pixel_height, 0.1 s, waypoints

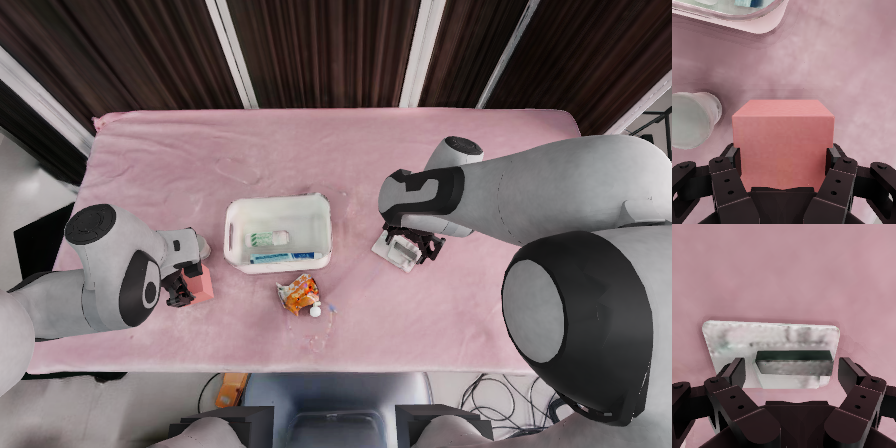R 145 840 288, -20 94 -28, 81 0 -59, 78. L -353 772 196, 0 100 0, 30 0 -95, 61. Camera 862, -3 92 39, 100 3 0

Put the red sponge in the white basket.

R406249036500500500500 L183279112501500500460
